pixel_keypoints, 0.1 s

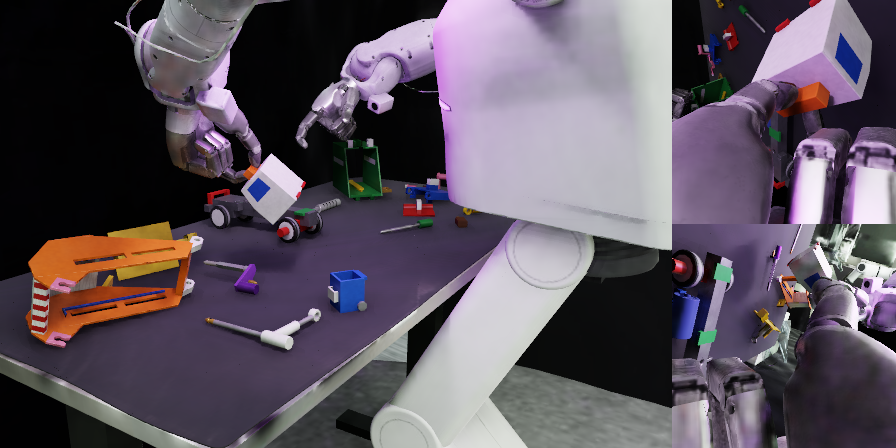R -12 -177 1251, 2 74 -67, 76 -45 -47, 89, tips -52 -44 202, -52 -148 200, -18 -75 99, 1 -78 91, 19 -87 80. L -132 -86 968, 74 52 44, -67 65 36, 12, tips -39 85 193, -39 105 194, -17 75 101, 3 76 93, 21 82 84. Camera 338, 0 -97 -26

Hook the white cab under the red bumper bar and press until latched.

R493315500473390501516347499t500499500 L360352508420423504428410508t500500500
